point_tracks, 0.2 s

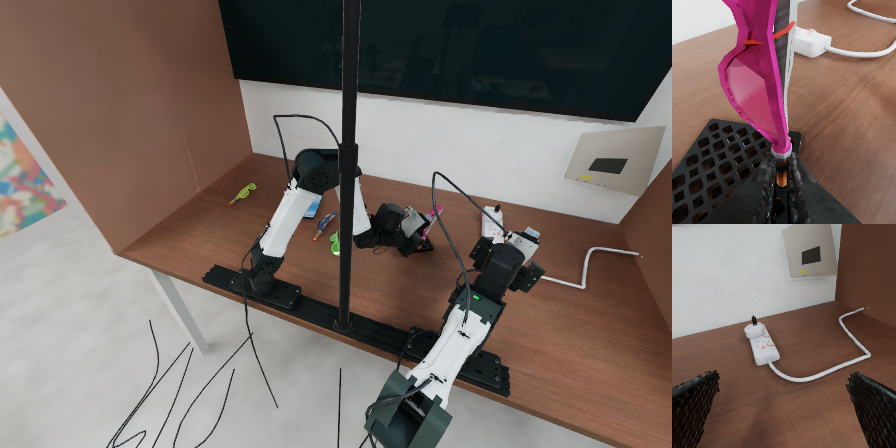R 426 68 700, 66 -39 65, 74 51 -44, 91. L 272 53 926, 84 11 54, 36 62 -69, 10. Camera 675, 0 -77 -63
0: (496.1, 276.6, 0.622)
1: (488.4, 239.6, 0.725)
2: (534.2, 265.0, 0.676)
10: (393.2, 237.3, 0.861)
11: (422.9, 243.5, 0.915)
12: (417.7, 237.4, 0.936)

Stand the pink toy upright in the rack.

10: (393.1, 238.2, 0.863)
11: (421.9, 243.2, 0.920)
12: (418.4, 239.0, 0.934)
